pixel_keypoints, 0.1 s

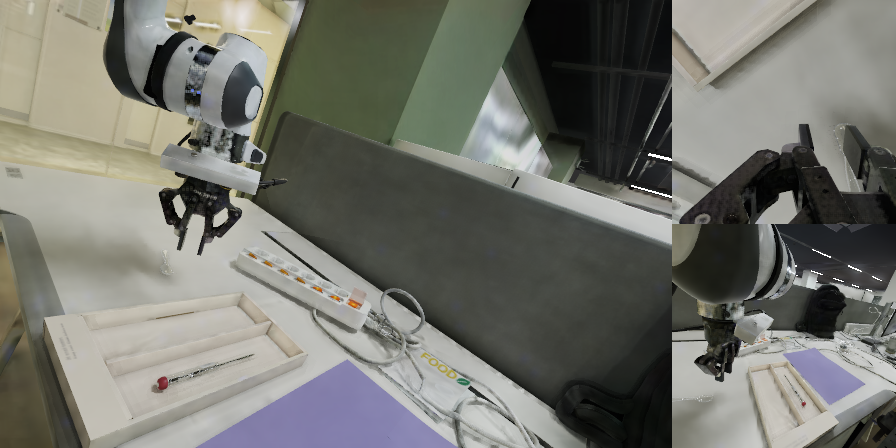R -260 37 590, -35 90 25, -92 -27 -30, 30. Camera 336, 37 -91 -21

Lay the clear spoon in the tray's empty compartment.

R361432590357521584333515573
